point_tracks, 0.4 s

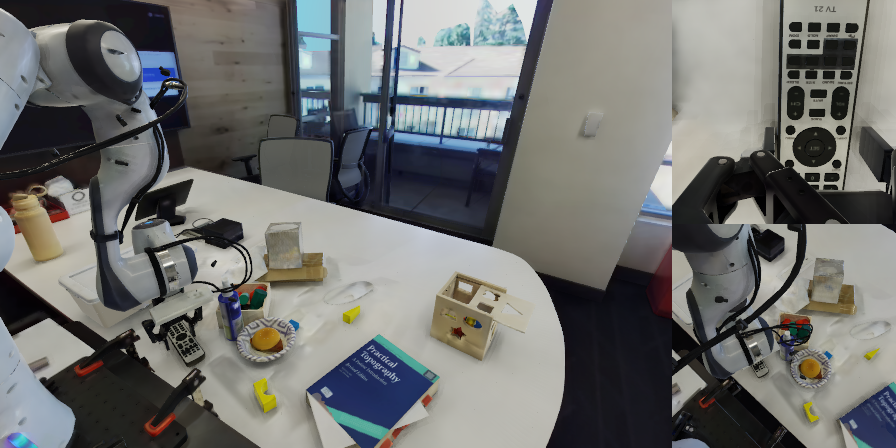R -416 309 871, 0 90 43, -72 30 -62, 64. Camera 669, 0 -90 -43
0: (170.5, 304.1, 0.819)
1: (195.9, 331.9, 0.897)
2: (163.9, 348.2, 0.845)

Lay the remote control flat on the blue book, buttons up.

0: (171.5, 303.6, 0.822)
1: (195.8, 332.0, 0.898)
2: (166.1, 347.0, 0.850)
